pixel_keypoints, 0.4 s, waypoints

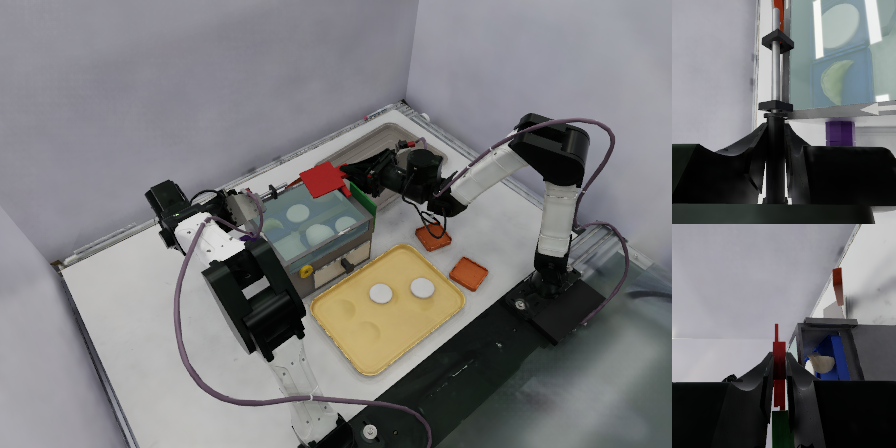R 27 -128 1055, -78 -43 46, 12 62 78, 12. L -222 -31 982, 49 -34 80, 46 88 9, 18. Camera 903, 0 -65 -76

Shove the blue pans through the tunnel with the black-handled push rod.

R553458516512425519512433510 L360508500403486499398475501
